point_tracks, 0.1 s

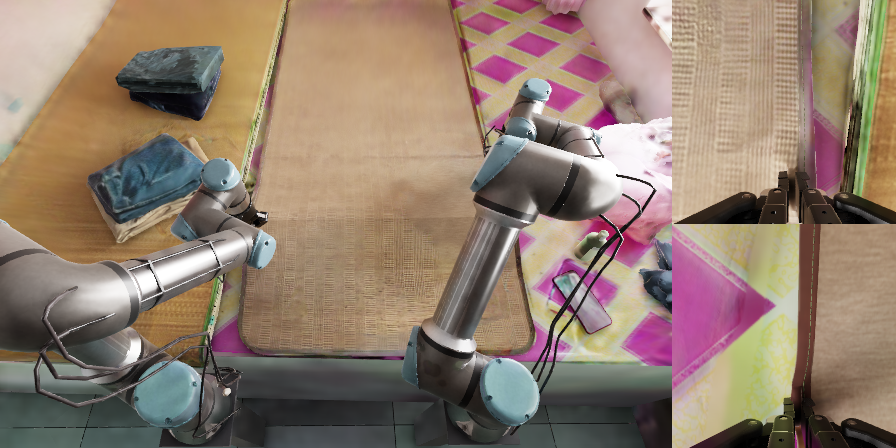R 535 -190 1311, 1 54 84, -100 -1 1, 9. L -245 10 1132, 1 38 93, -100 -1 2, 9. Camera 1053, -1 -54 -84
0: (510.6, 140.6, 1.211)
1: (501.9, 166.6, 1.311)
2: (493.0, 166.6, 1.312)
10: (240.4, 210.2, 1.021)
11: (245.2, 227.4, 1.132)
12: (255.4, 227.5, 1.132)

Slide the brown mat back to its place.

0: (509.4, 139.0, 1.220)
1: (499.6, 164.9, 1.321)
2: (493.4, 164.8, 1.321)
10: (241.7, 210.2, 1.034)
11: (247.9, 227.3, 1.145)
12: (254.8, 227.4, 1.145)
